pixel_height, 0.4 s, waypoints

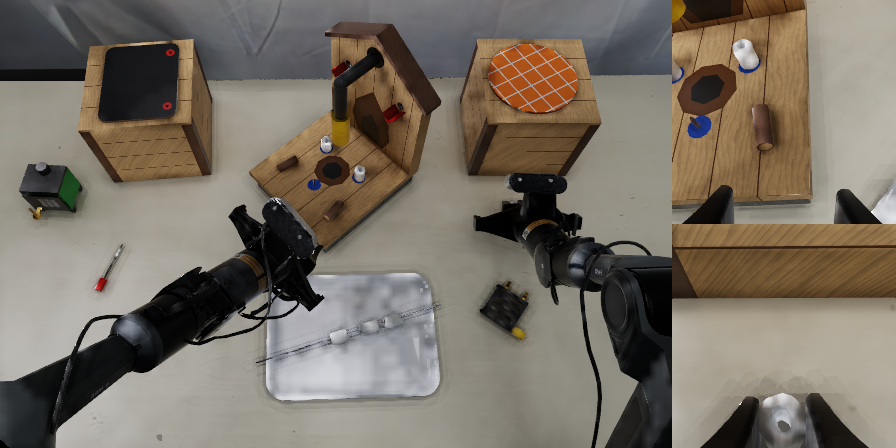R 292 830 444, -1 67 74, 100 0 1, 18. L -50 712 331, 46 62 63, 65 25 -72, 38. Camera 852, -1 89 45, 100 1 0

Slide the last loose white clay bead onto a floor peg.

R498202056497494504496 L319283156497526480501
